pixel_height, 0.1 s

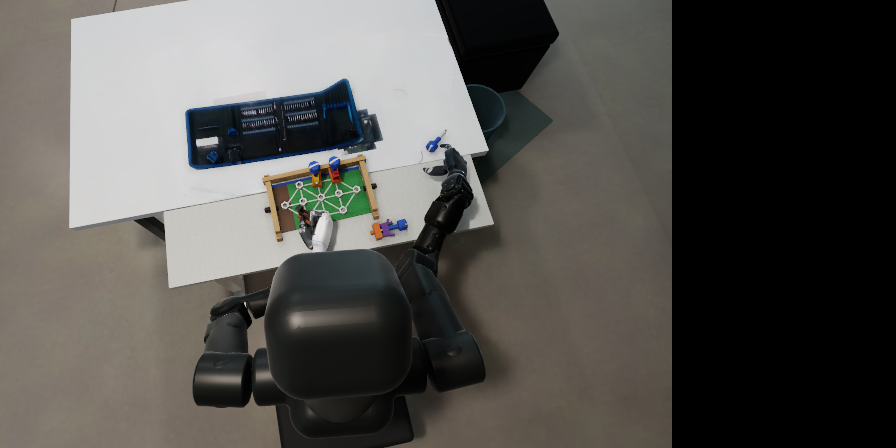R 287 1101 571, -59 63 50, 58 -10 81, 82, tips -34 71 169, -36 166 177, -33 94 115, -52 95 113, -70 99 108. L -95 1096 392, -59 33 74, 75 -12 65, 16, tips 3 92 163, 5 134 174, 14 99 112, 32 102 111, 50 107 111. Camera 1151, -1 95 31, 100 1 0

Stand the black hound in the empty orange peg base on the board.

R433159050500500500504t500500500i500499500l500500500 L307214054500500499484t500500500
